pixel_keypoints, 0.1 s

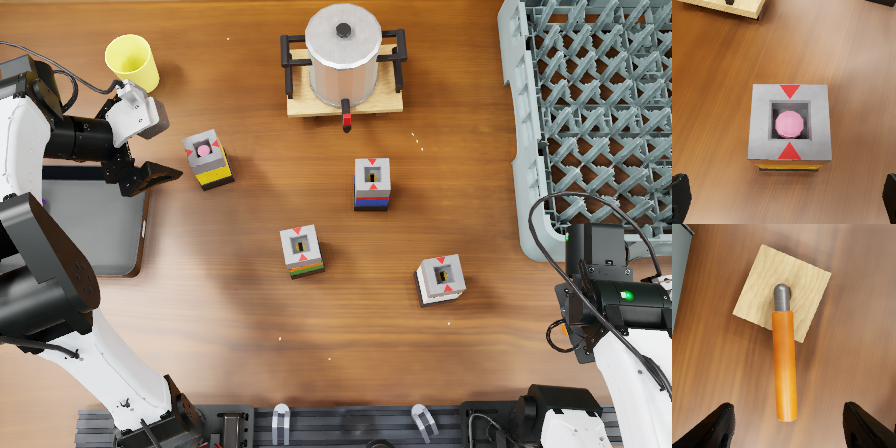R 359 136 790, 41 21 89, 20 93 -31, 55. L -255 -114 844, 67 -2 74, 34 89 -29, 92. Camera 898, -1 -30 -95

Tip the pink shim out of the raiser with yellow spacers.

R754636500746605501765687499 L249374500339436500320337501
